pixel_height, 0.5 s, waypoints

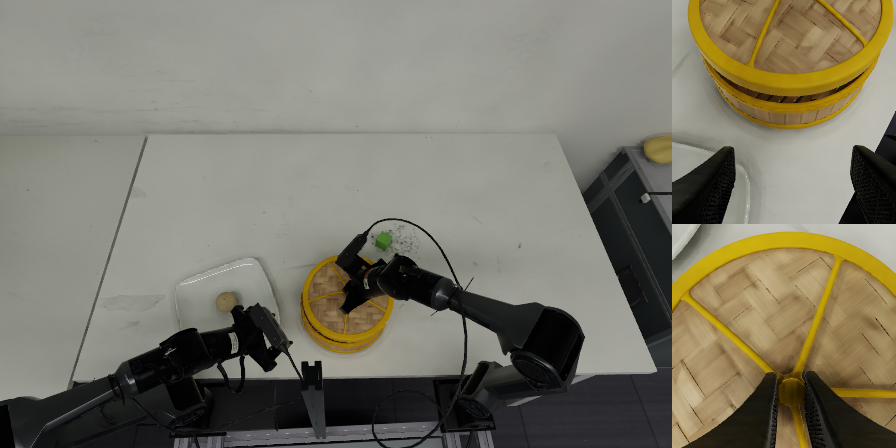R 45 854 368, -36 89 27, 61 0 79, 14. L -112 839 263, 56 73 39, 57 1 -82, 65. Camera 987, 1 84 54, 100 -1 0

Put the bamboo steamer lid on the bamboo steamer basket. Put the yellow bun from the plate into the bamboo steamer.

R347292124500500500486 L277331148500500500501
